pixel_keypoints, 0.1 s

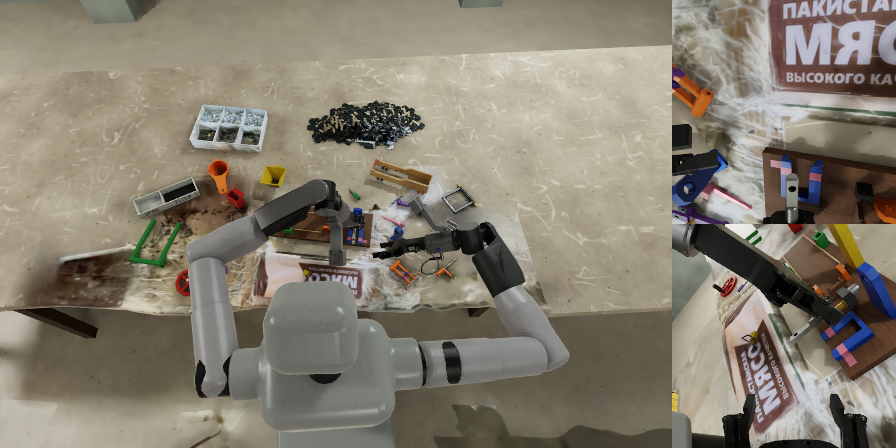R 134 78 1159, -88 17 44, 38 -30 88, 70. L 60 6 1206, 33 26 91, -94 5 33, 32. Camera 1145, -1 -48 -88

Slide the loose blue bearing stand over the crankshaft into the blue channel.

R584530500 L507486501516502496523501505
